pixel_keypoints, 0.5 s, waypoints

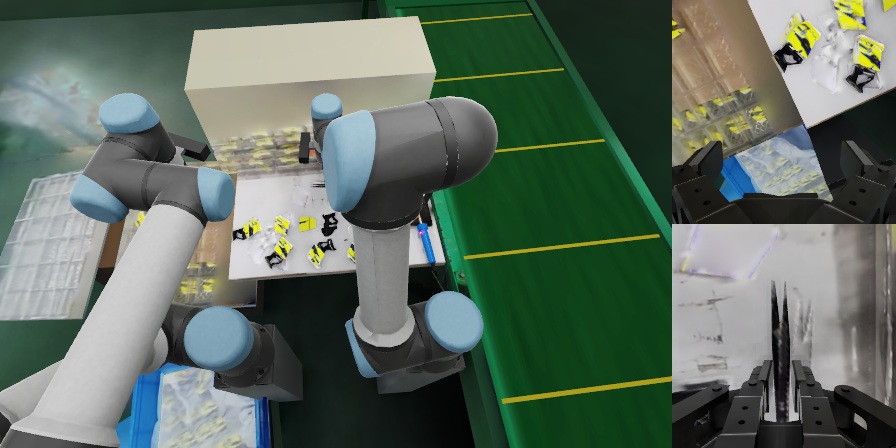R -18 -137 1094, 2 49 87, 3 -87 49, 15. L -319 -30 800, 2 49 87, 93 31 -19, 85. Camera 924, -1 -48 -88

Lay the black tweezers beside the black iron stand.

R493399511494447507494429512 L337433500378490501341471499
